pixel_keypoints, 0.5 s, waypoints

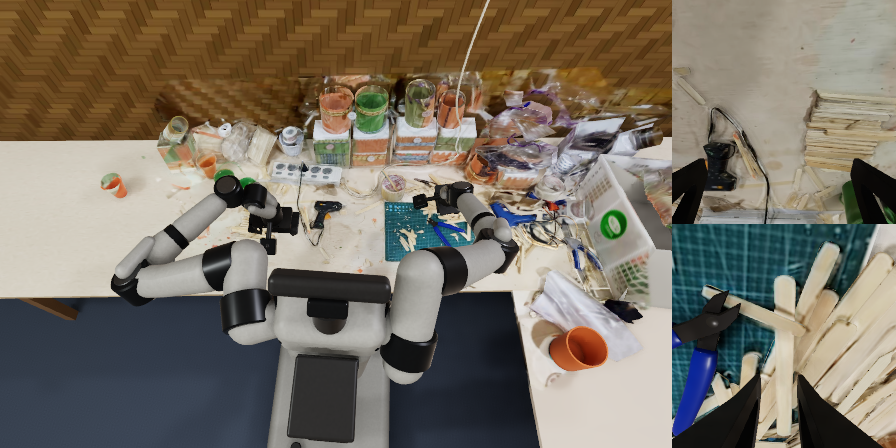R 362 -50 1360, 8 35 93, -9 -93 36, 23. L -170 22 1154, 1 46 89, -100 -4 3, 89. Camera 1207, 0 -47 -88

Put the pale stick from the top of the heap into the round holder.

R611459510606491508604470510 L436482499
